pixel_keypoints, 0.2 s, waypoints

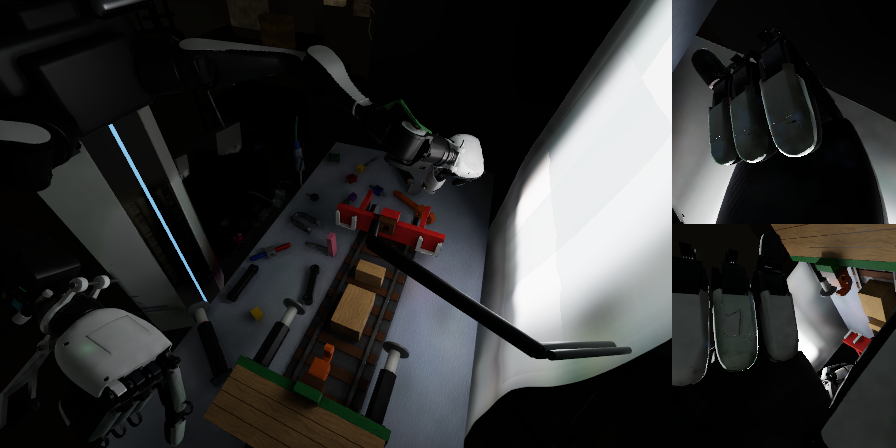R -250 243 387, 18 73 66, -91 -12 39, 95, tips 35 127 69, 35 6 77, 23 74 8, 39 72 -5, 53 72 -17. L 266 -99 777, 10 69 72, 97 -24 10, 50, tips 29 -109 73, 30 -34 77, 20 -74 9, 32 -73 -5, 47 -73 -20. Camera 679, 0 -68 -73

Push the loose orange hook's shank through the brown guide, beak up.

R228734500 L611375543619434529592446524t500500500i500499500
